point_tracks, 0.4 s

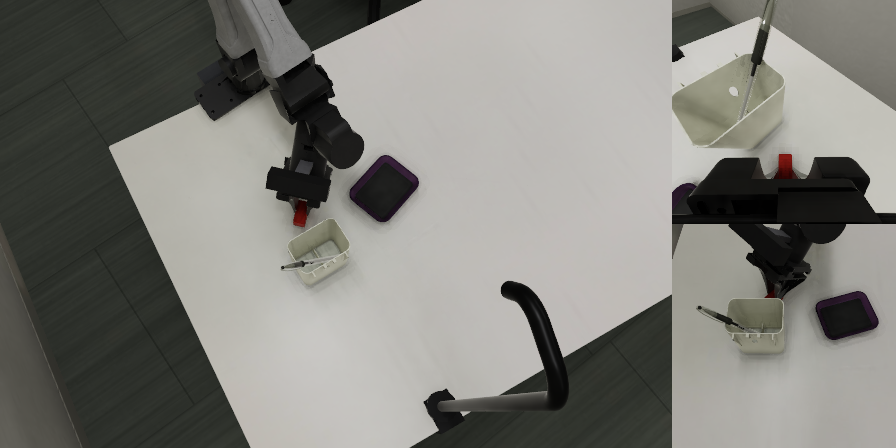R -56 -29 1073, -18 84 50, -97 -23 3, 17. Camera 1041, 1 -29 -96
0: (314.8, 143.7, 1.012)
1: (313.8, 209.7, 1.072)
2: (292.8, 204.8, 1.073)

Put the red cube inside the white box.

0: (302.2, 119.2, 0.873)
1: (315.3, 194.4, 0.935)
2: (300.9, 194.6, 0.936)
